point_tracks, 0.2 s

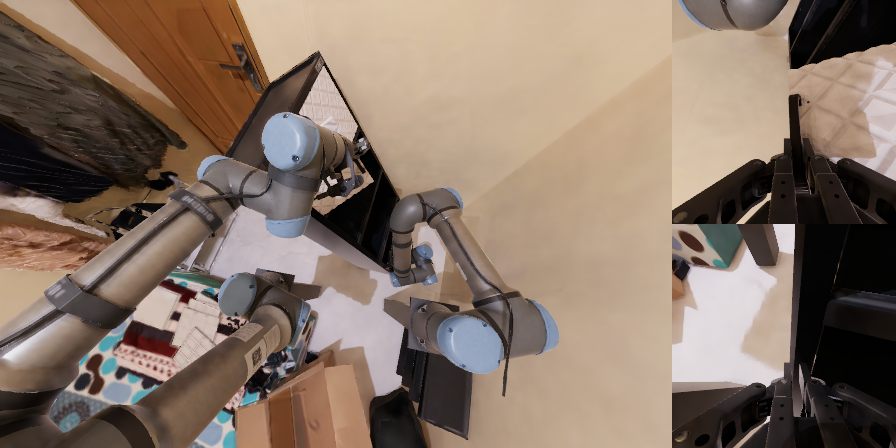R 323 269 1188, -43 43 79, 3 -87 49, 11. L 50 -192 535, 38 -25 89, -85 28 45, 13. Camera 1598, -10 -33 -94
0: (400.3, 261.4, 1.093)
1: (387.3, 269.0, 1.180)
2: (386.8, 264.3, 1.195)
10: (337.5, 152.7, 0.428)
11: (348.3, 159.0, 0.542)
12: (358.7, 153.8, 0.528)

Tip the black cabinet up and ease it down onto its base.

0: (400.7, 261.7, 1.095)
1: (387.7, 269.2, 1.183)
2: (387.2, 264.5, 1.198)
10: (344.6, 150.8, 0.424)
11: (355.4, 156.5, 0.536)
12: (361.8, 153.3, 0.527)
